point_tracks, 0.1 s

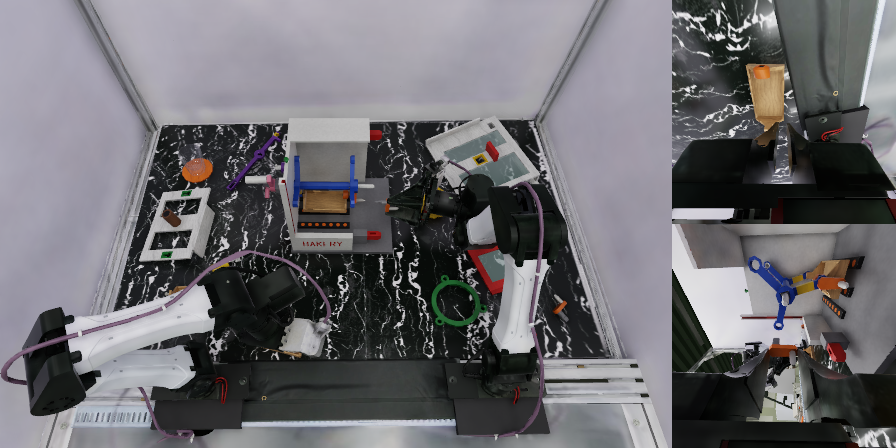R 132 -44 993, -96 -22 14, 0 53 85, 40. L -139 233 877, 26 55 80, -25 83 -49, 13. Camera 959, -1 -52 -86
0: (445.1, 216.4, 0.976)
1: (394.5, 197.4, 0.967)
2: (391.7, 212.2, 1.018)
10: (242.6, 316.3, 0.782)
11: (265.2, 346.1, 0.869)
12: (270.4, 330.7, 0.885)

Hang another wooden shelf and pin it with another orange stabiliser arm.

0: (445.0, 216.5, 0.976)
1: (393.5, 202.6, 0.984)
2: (392.6, 207.5, 1.001)
10: (251.2, 320.4, 0.809)
11: (274.7, 347.9, 0.897)
12: (279.4, 333.1, 0.912)
